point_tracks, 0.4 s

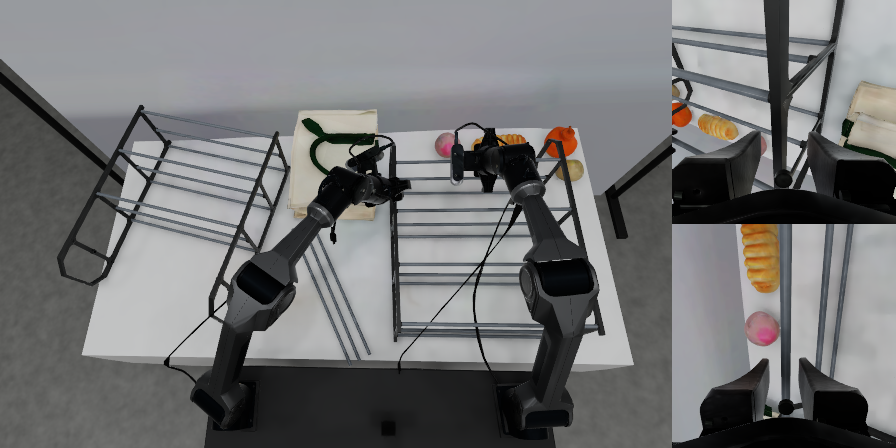R 347 -155 1006, 5 -15 99, 1 99 15, 25. L 133 -71 991, 50 3 86, -85 18 49, 39. Camera 1084, -8 -38 -92
0: (494.9, 160.2, 0.888)
1: (478.9, 151.1, 1.003)
2: (478.2, 169.7, 1.010)
10: (369.7, 189.2, 0.887)
11: (380.1, 196.7, 1.005)
12: (402.9, 191.5, 0.976)

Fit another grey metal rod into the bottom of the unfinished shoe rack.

0: (495.0, 167.1, 0.843)
1: (479.6, 157.4, 0.958)
2: (473.2, 176.2, 0.965)
10: (347.2, 205.2, 0.871)
11: (355.7, 216.3, 0.990)
12: (375.9, 210.1, 0.972)
